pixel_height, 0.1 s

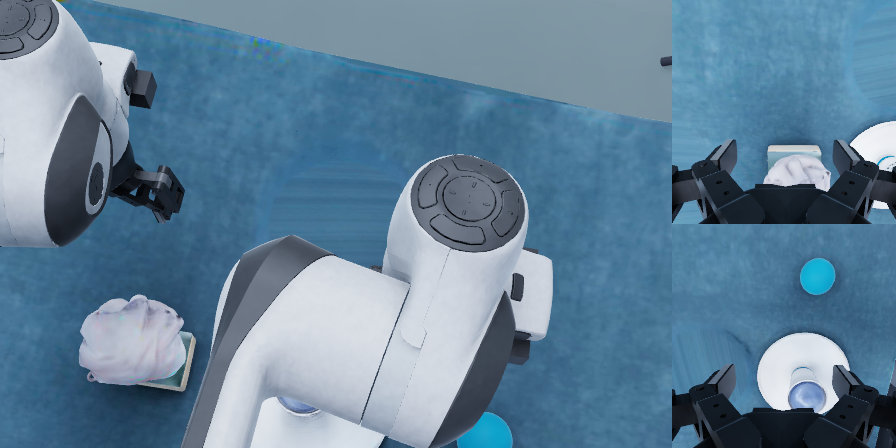R 79 777 191, 0 100 0, -17 0 -99, 85. L -228 805 337, 0 100 0, 98 0 -18, 84. Camera 1003, 0 93 37, 100 0 0

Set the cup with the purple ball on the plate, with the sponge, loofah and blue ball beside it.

R419336227499501500501 L122206198500500500501
